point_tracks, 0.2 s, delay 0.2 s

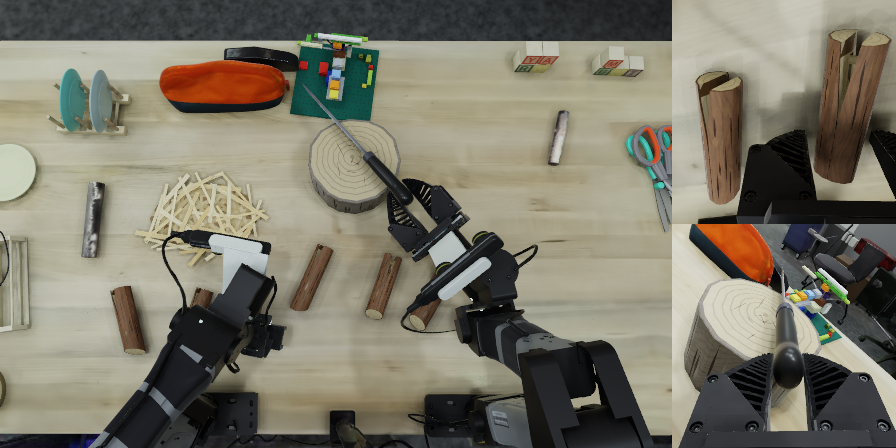R 105 -55 768, -61 -76 23, 68 -65 -34, 24. L -157 189 837, 0 18 98, 98 19 -4, 58. Camera 870, 0 -19 -98
0: (448.3, 246.3, 0.741)
1: (390.1, 199.5, 0.775)
2: (409.6, 181.4, 0.760)
10: (234.2, 332.0, 0.719)
11: (269.9, 333.2, 0.835)
12: (227.7, 324.6, 0.838)

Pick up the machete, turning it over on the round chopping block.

0: (446.4, 251.1, 0.736)
1: (394.6, 198.4, 0.770)
2: (398.3, 192.8, 0.752)
10: (234.3, 331.9, 0.719)
11: (269.8, 333.1, 0.835)
12: (227.9, 324.6, 0.838)
